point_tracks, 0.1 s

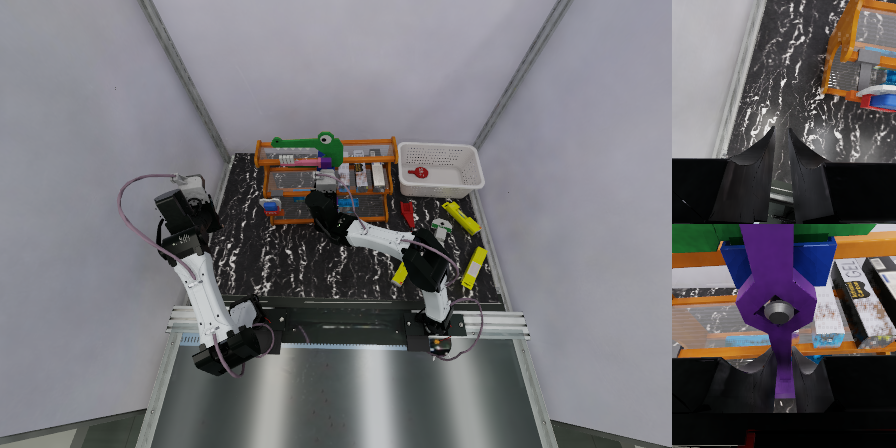R -34 -120 920, 0 -78 62, 100 0 -1, 16. L -367 -23 794, -15 -42 89, 98 -18 8, 15. Camera 975, -1 -49 -87
0: (325.2, 215.9, 0.846)
1: (321.1, 189.5, 0.920)
2: (331.3, 189.5, 0.920)
10: (201.9, 234.8, 0.687)
11: (219.7, 215.4, 0.796)
12: (208.0, 217.4, 0.793)

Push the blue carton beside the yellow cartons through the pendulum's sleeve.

0: (324.7, 215.4, 0.846)
1: (323.4, 188.5, 0.919)
2: (329.1, 188.5, 0.918)
10: (201.9, 234.8, 0.687)
11: (219.6, 215.4, 0.795)
12: (208.1, 217.4, 0.792)
